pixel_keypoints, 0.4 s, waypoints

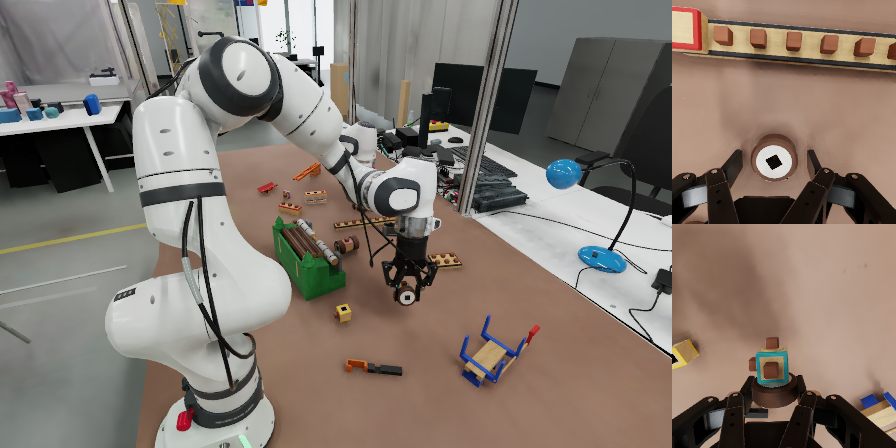R 183 187 869, -2 96 29, 100 2 3, 52. L 114 -76 1434, 1 85 53, -95 18 -27, 76. Camera 716, 0 -85 -53

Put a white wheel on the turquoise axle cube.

R573540505563603509575603508 L527436499521475503532472495
